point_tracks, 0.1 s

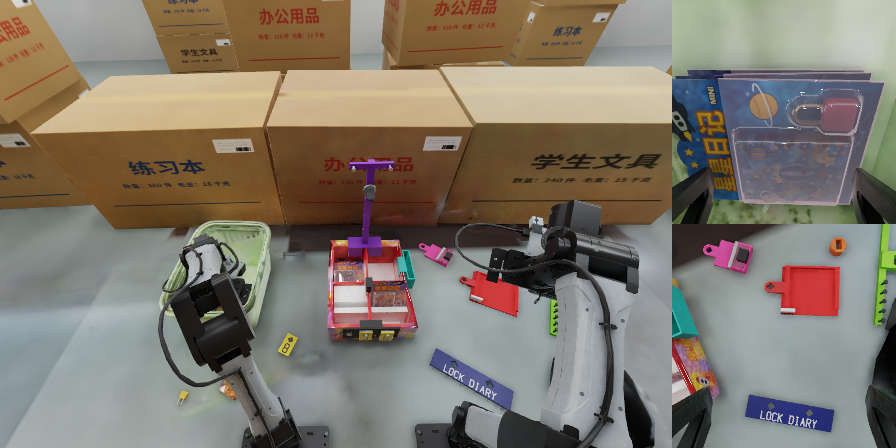R 385 116 601, 18 28 94, 93 26 -26, 97. L -309 236 835, 0 70 71, 100 4 -4, 85. Camera 822, -2 -68 -73
0: (545.7, 271.1, 0.488)
1: (487.1, 269.8, 0.616)
2: (547.4, 287.0, 0.586)
10: (219.5, 281.2, 0.750)
11: (248.9, 304.7, 0.833)
12: (214.2, 302.9, 0.837)

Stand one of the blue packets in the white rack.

0: (545.7, 271.1, 0.488)
1: (486.9, 269.8, 0.616)
2: (547.6, 287.1, 0.586)
10: (221.4, 283.0, 0.754)
11: (251.0, 305.3, 0.839)
12: (216.8, 303.4, 0.844)
